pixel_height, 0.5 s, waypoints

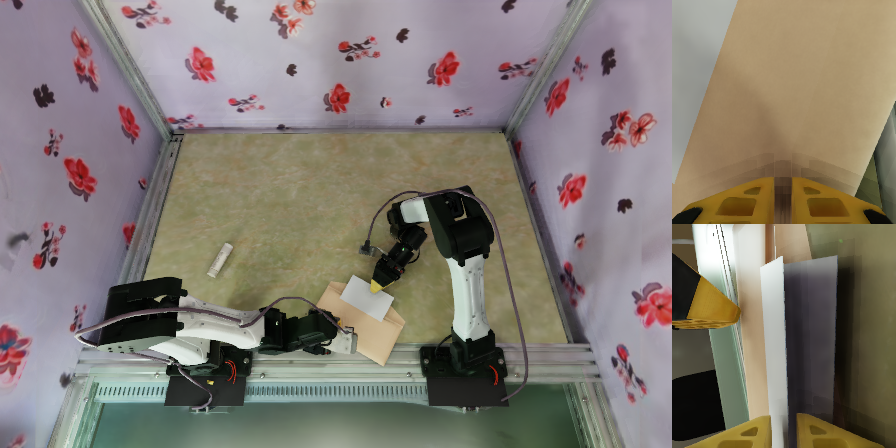R 94 914 338, -61 41 -68, 22 91 35, 8. L -7 917 237, 55 77 32, -12 45 -89, 5. Camera 937, -1 86 50, 100 1 0

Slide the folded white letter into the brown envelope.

R372293020508503498499 L333329012498500504499
